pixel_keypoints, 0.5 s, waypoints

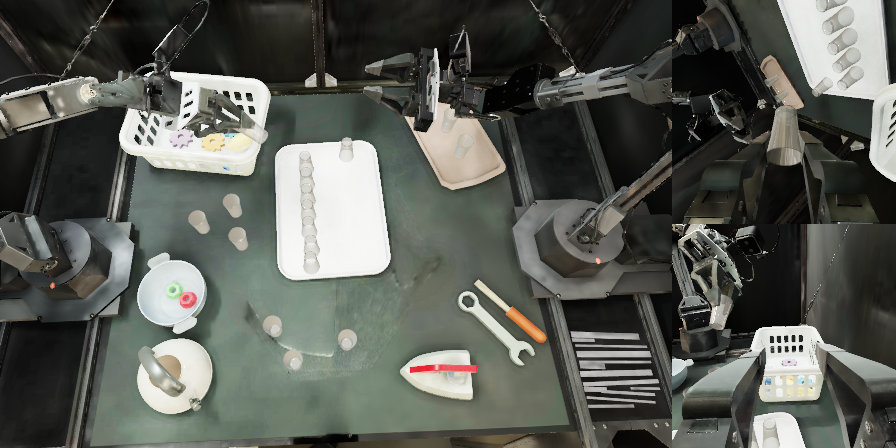R 59 -243 752, -98 -16 -12, 10 -91 40, 45. L -147 -157 715, 81 2 59, -59 -3 81, 32. Camera 842, 0 -41 -91

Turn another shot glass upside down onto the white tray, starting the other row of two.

R603305500534310498536261501 L372293590443302543448280544
